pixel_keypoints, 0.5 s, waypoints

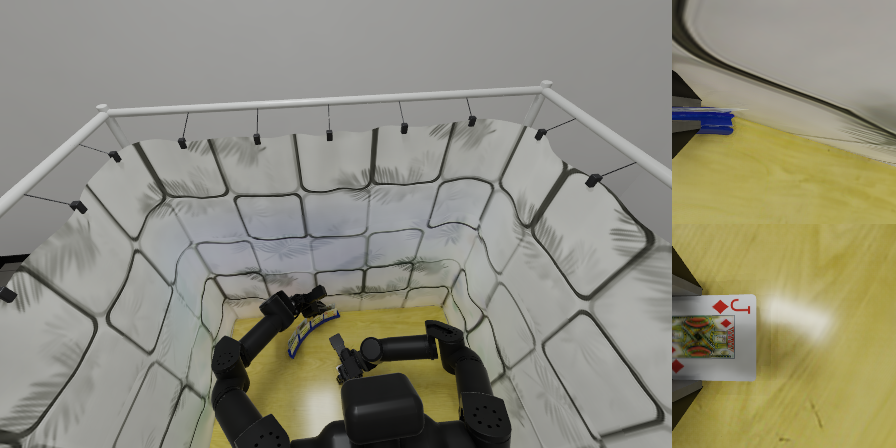R 53 611 1161, 1 62 78, 88 -38 29, 62. L -60 377 1290, 56 31 76, 35 75 -56, 10. Camera 1297, -3 -70 -72

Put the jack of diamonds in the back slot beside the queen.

R526721464513724484528708479 L469618476488629474485615481
